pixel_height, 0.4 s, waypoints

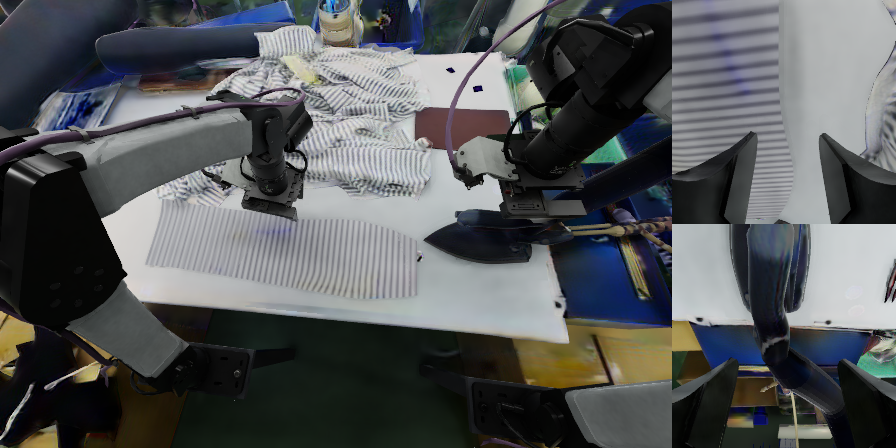R 288 397 221, -1 100 2, 1 -2 100, 83. L -128 511 275, -16 98 6, 19 -3 98, 51. Camera 566, -6 91 41, 100 7 0

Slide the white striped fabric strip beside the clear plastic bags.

R531198167497499498499 L294210053496500501499
